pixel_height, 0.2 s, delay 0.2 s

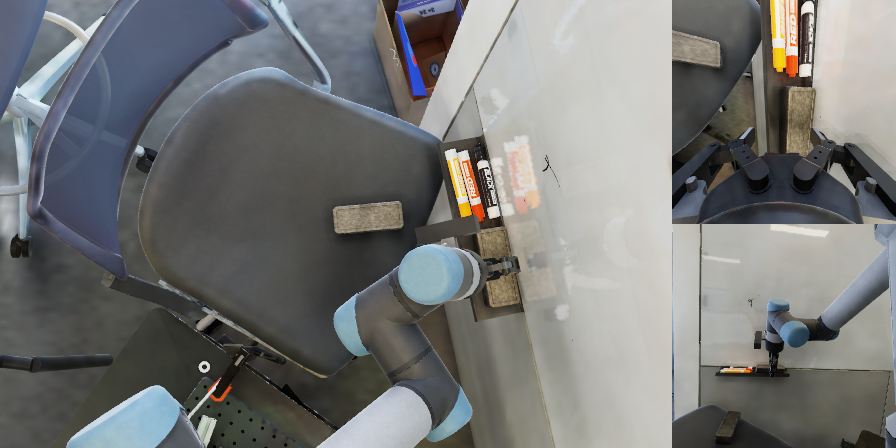R 232 1267 99, 39 92 7, 90 -40 17, 85. Camera 1410, 0 99 14, 100 0 0

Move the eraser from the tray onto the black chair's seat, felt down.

R478271123500500500501
